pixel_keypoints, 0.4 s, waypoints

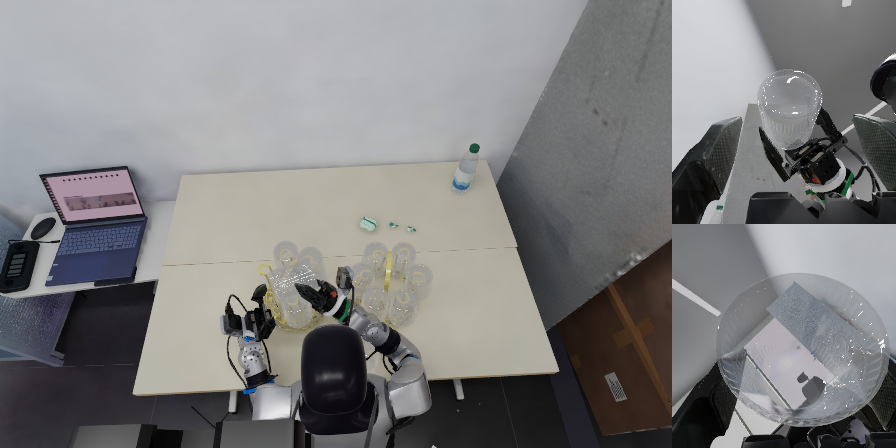R -86 124 850, -76 -58 -31, -19 -26 95, 75. L -159 183 881, 38 -66 -65, 32 75 -58, 81. Camera 1128, -3 -55 -83

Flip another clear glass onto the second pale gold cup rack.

R502624497464595504460573485 L419655500437649497427588502
